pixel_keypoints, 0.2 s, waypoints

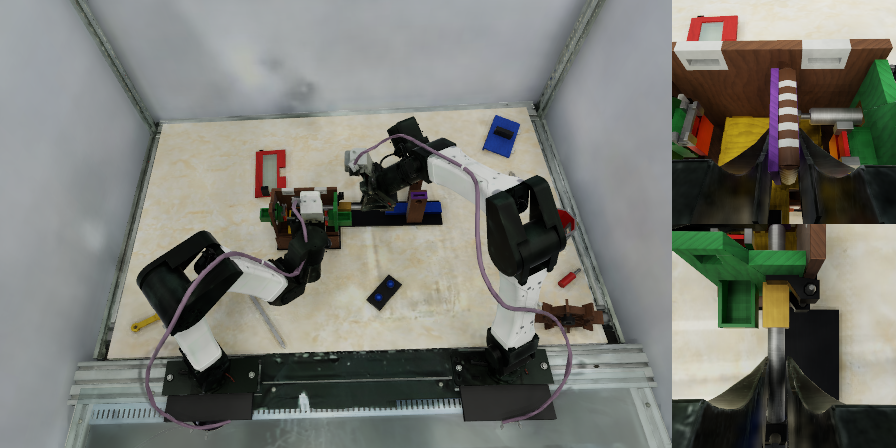R 64 -46 1012, -75 33 57, 1 -86 51, 13. L -59 -21 1016, 0 -76 65, 100 -2 -2, 16. Camera 963, -4 -51 -86

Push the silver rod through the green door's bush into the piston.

R575443497531477502531466496 L474547500481486501473487501
